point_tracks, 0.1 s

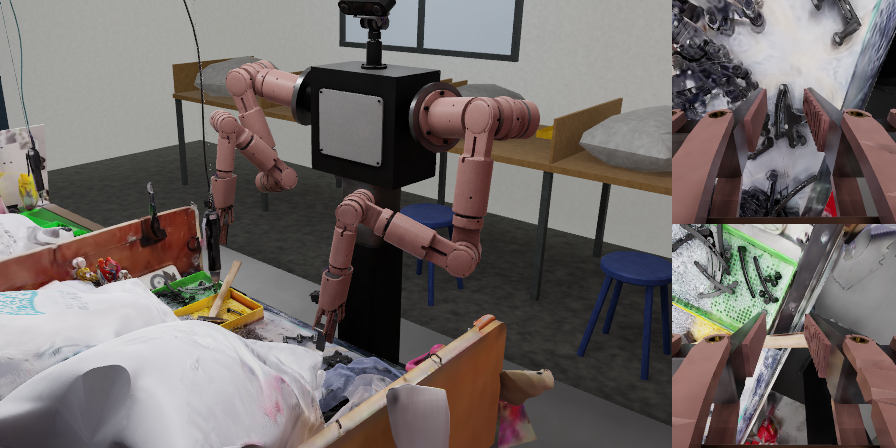R -327 49 1905, -12 95 28, 34 -22 91, 33. L -25 272 1578, -16 90 41, 48 -29 82, 32. Base. Camera 852, 0 -94 -34
0: (222.6, 200.3, 1.872)
1: (214.9, 243.9, 1.881)
2: (224.2, 239.2, 1.929)
10: (333.4, 297.2, 1.528)
11: (330.6, 336.3, 1.599)
12: (319.6, 346.0, 1.557)
base: (0.000, 0.000, 0.000)

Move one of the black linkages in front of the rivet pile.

0: (222.5, 200.4, 1.872)
1: (214.9, 243.9, 1.881)
2: (224.1, 239.2, 1.929)
10: (333.3, 297.4, 1.530)
11: (330.5, 336.2, 1.602)
12: (319.3, 346.0, 1.558)
base: (0.000, 0.000, 0.001)
